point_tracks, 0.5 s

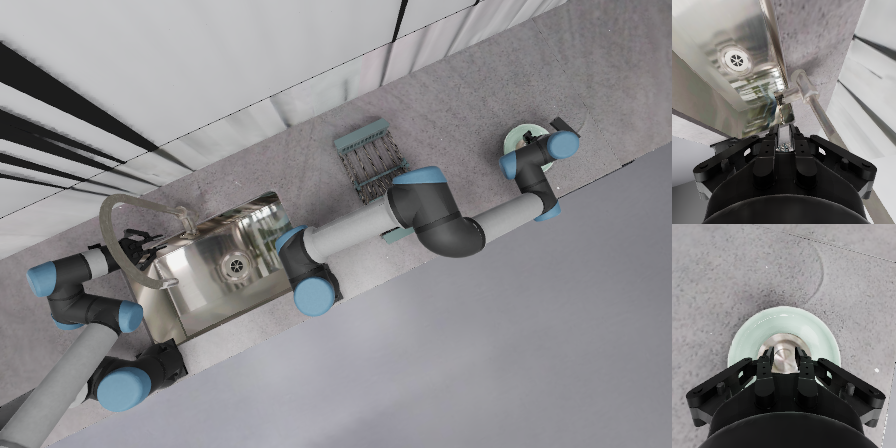R 705 -275 1179, 28 -20 94, 71 70 -6, 33. L -538 55 1008, 59 -28 76, -25 -96 -16, 17. Camera 1422, -1 -9 -100
0: (544.4, 146.2, 1.067)
1: (528.2, 141.8, 1.181)
2: (539.4, 152.1, 1.178)
10: (116.3, 256.1, 0.917)
11: (157.4, 236.4, 1.005)
12: (161.4, 247.9, 1.011)

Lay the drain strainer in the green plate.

0: (543.2, 146.6, 1.072)
1: (530.6, 145.4, 1.185)
2: (534.9, 149.3, 1.184)
10: (116.3, 256.1, 0.917)
11: (157.4, 236.4, 1.004)
12: (161.4, 247.8, 1.010)
